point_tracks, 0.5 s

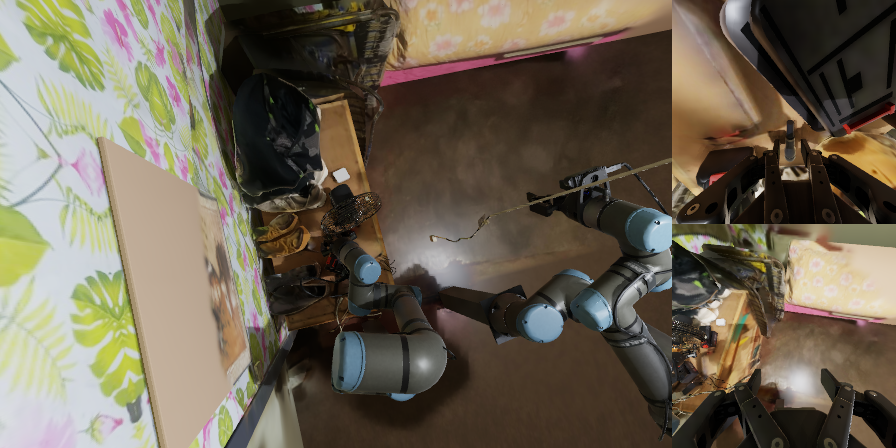R 537 -89 1003, -17 -36 92, 94 -35 4, 88. L -21 45 1398, -38 -28 88, -85 49 -21, 35. Camera 1419, 0 -10 -99
0: (578.6, 204.2, 0.893)
1: (525.0, 196.9, 1.001)
2: (563.2, 182.5, 1.005)
10: (343.4, 247.5, 1.292)
11: (323.7, 240.3, 1.392)
12: (336.6, 232.7, 1.404)

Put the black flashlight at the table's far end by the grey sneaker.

10: (343.4, 247.3, 1.295)
11: (327.6, 237.5, 1.398)
12: (332.4, 234.6, 1.402)
